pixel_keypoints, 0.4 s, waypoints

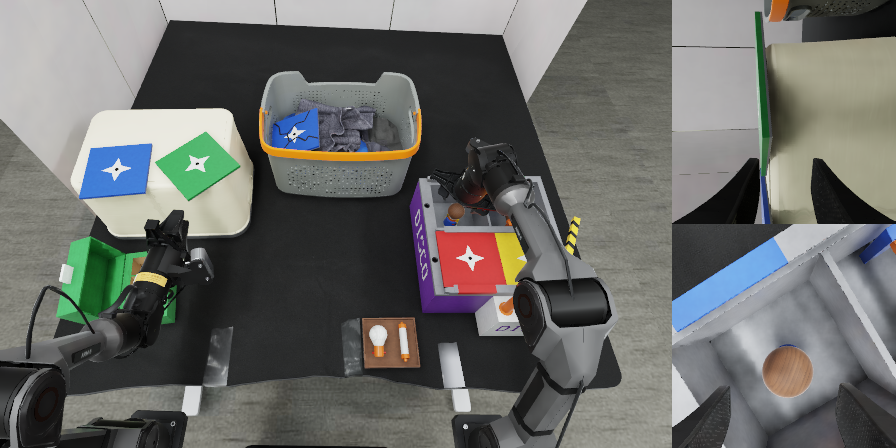R 273 -50 848, 9 23 97, 86 48 -19, 57. L -300 -7 749, 9 -79 60, -3 60 80, 28. Camera 857, 2 -50 -87

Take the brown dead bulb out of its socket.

R633441549604462541639486536 L323576500349507503342482497
